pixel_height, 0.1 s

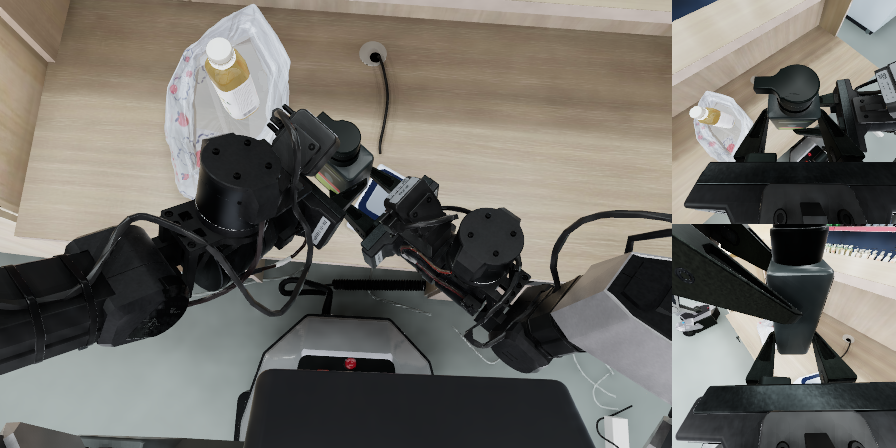R 19 555 180, -72 18 67, 68 0 73, 43. L -2 498 184, 57 54 62, 73 1 -68, 60. Camera 837, 0 97 23, 100 0 0

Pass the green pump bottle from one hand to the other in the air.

R352185282500500500457 L334165338500500500466
